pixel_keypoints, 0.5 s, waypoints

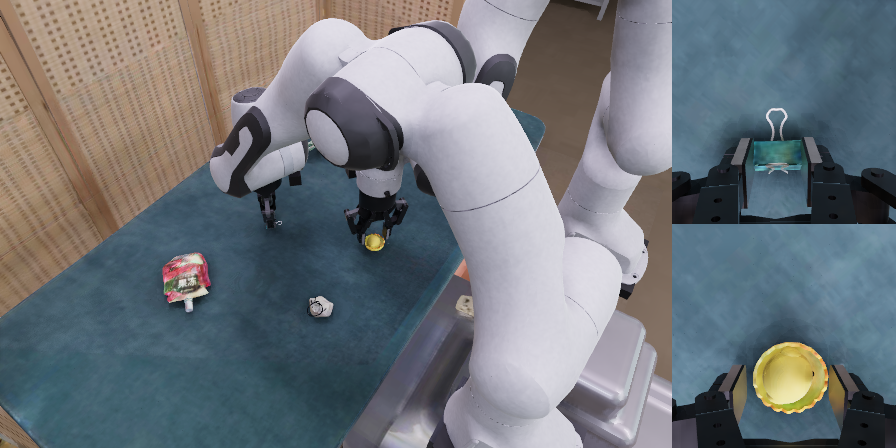R 84 23 1094, 0 67 74, 96 -20 19, 46. L -153 -17 1154, 1 68 74, 15 73 -67, 25. Camera 864, 0 -68 -74

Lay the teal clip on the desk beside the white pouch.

R541440481523506480553494484 L428409457434475468433466454
